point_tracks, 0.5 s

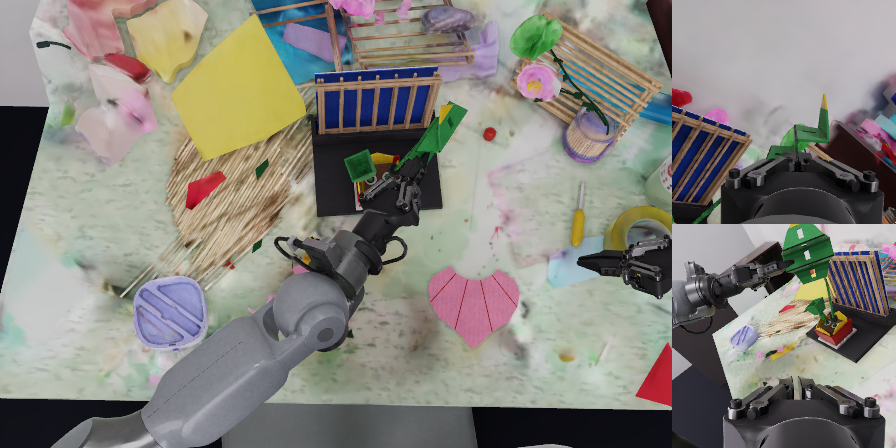R 350 53 1102, -85 -4 52, 43 -62 66, 9. L 127 -99 1108, 54 -77 35, 72 20 -66, 2. Camera 1326, 0 -28 -96
0: (676.5, 267.3, 1.040)
1: (582.2, 268.1, 1.092)
2: (586.6, 255.0, 1.111)
10: (382.2, 218.6, 1.066)
11: (432.3, 155.0, 1.101)
12: (419.6, 152.7, 1.115)

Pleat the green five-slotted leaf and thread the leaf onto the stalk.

0: (676.5, 267.5, 1.040)
1: (582.3, 268.3, 1.093)
2: (586.8, 255.1, 1.112)
10: (396.4, 210.4, 1.073)
11: (438.0, 144.0, 1.113)
12: (426.2, 143.1, 1.126)
